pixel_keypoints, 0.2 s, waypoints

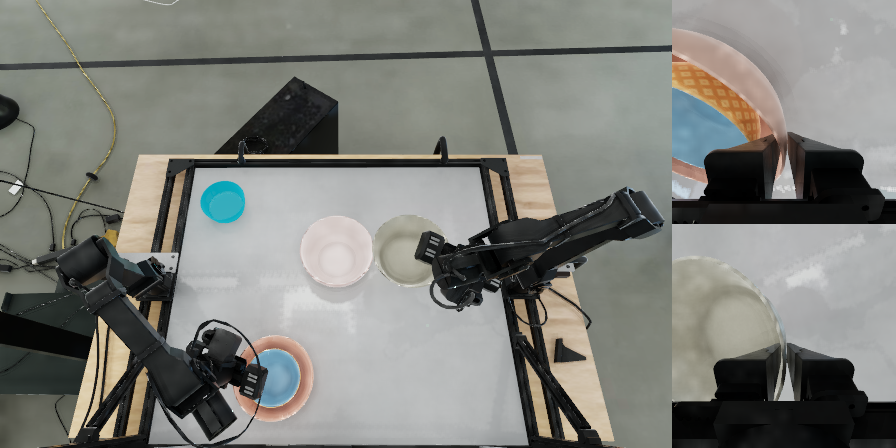R 234 83 870, -23 11 97, 90 40 17, 4. L -212 310 893, 29 12 95, -92 -24 31, 5. Camera 1008, -1 -42 -91

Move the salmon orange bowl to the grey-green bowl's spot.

R636559502602558502609563501 L375725500402703499410708501
